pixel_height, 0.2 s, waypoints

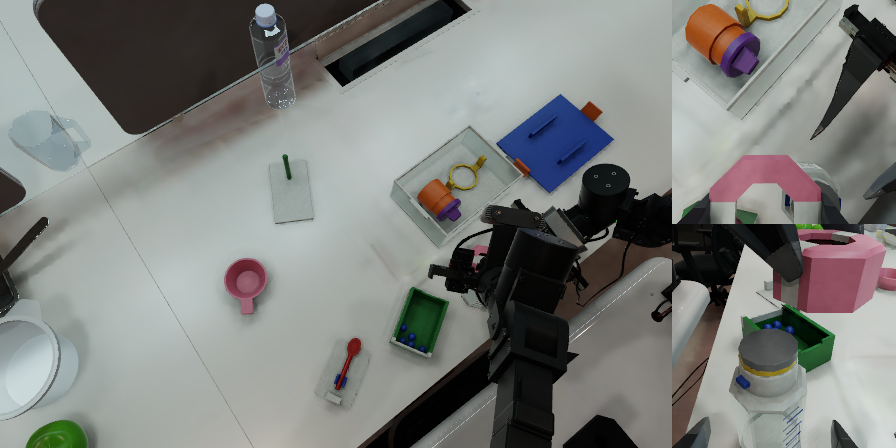R 282 702 199, -85 18 -50, -51 1 86, 59. L 217 628 185, 11 82 56, 98 1 -20, 50. Camera 772, 0 93 37, 100 0 0

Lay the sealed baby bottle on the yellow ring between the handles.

R509270072501498502501 L503275147501506499486
